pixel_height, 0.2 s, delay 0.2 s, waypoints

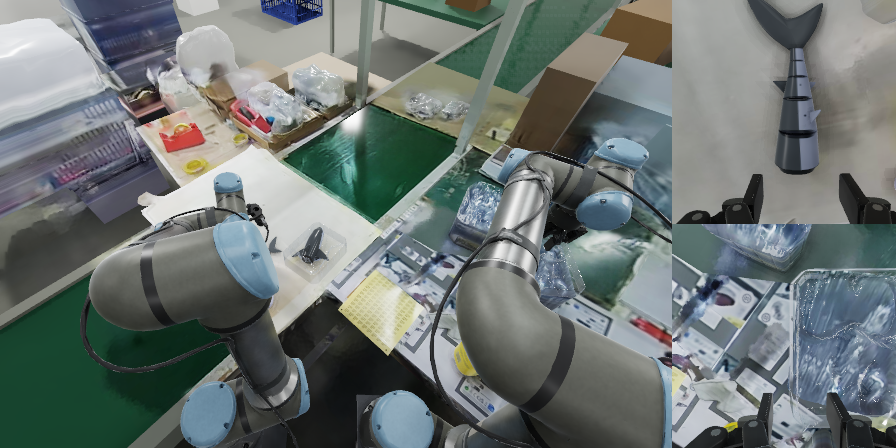R 552 684 471, 0 100 0, 100 0 -10, 44. L -329 891 580, -11 99 -8, 57 -1 -82, 61. Camera 972, 0 78 62, 100 -1 0

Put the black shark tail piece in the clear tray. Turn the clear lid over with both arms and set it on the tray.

R530253245501499500499 L241257053501500500517
